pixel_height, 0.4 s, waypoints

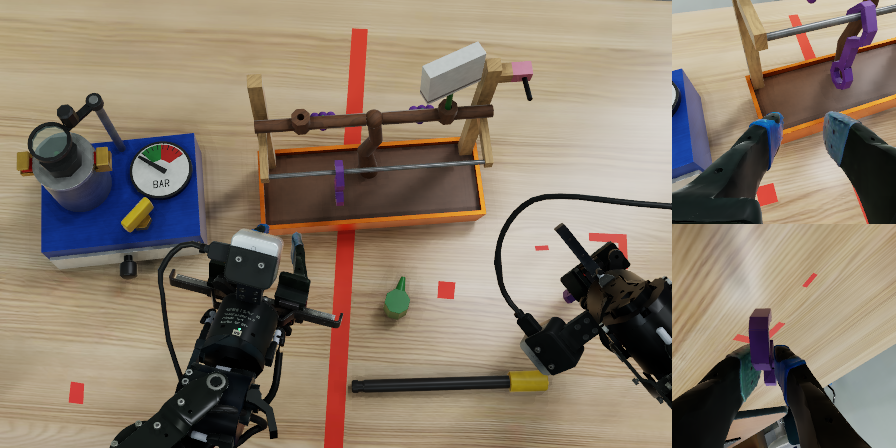R 266 844 237, 5 88 47, -64 -34 70, 7. L -57 799 265, 23 38 90, 97 1 -25, 27. Camera 910, 0 94 33, 100 0 0

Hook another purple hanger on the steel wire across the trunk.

R557263079506537538493 L280237110500500500501
